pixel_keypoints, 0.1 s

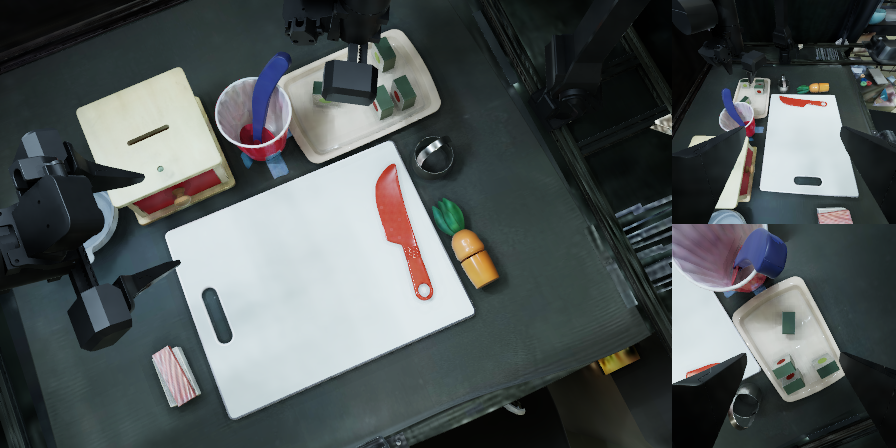R 12 -217 796, -15 21 97, 7 -97 23, 86. L -173 -1 572, 71 -20 67, 43 88 -20, 86. Camera 870, 0 -22 -98

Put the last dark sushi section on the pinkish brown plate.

R515160481508300485514187485 L177542500
